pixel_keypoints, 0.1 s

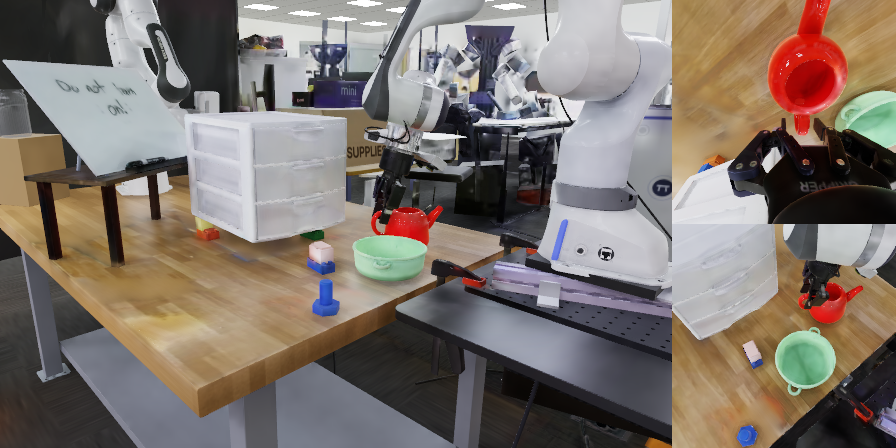R 108 -16 1164, -25 95 19, 23 25 -94, 52. Camera 367, 0 -96 -27

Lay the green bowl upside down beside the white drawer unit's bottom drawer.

R562391476543460481555471475
